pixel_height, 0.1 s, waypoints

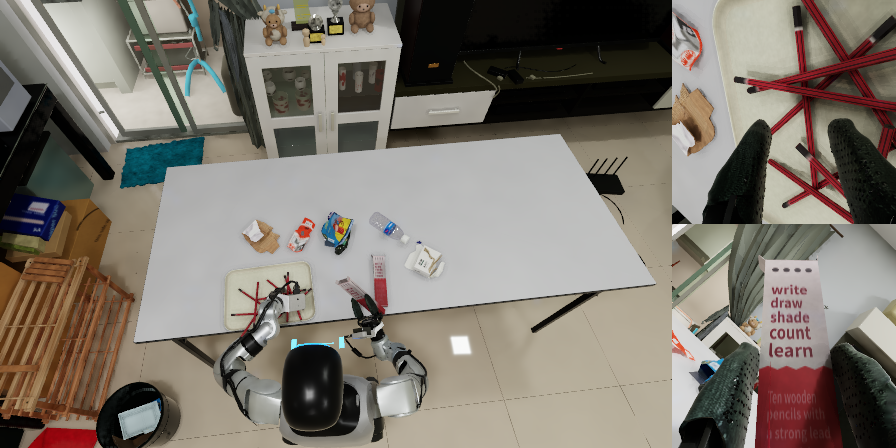R 73 1071 409, -42 -51 75, 74 -67 -4, 42. L -180 1112 436, 4 80 60, 3 60 -80, 34. Camera 1185, 0 84 54, 100 0 0

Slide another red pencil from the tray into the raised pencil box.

R361299115500501500458 L275298052476485489501
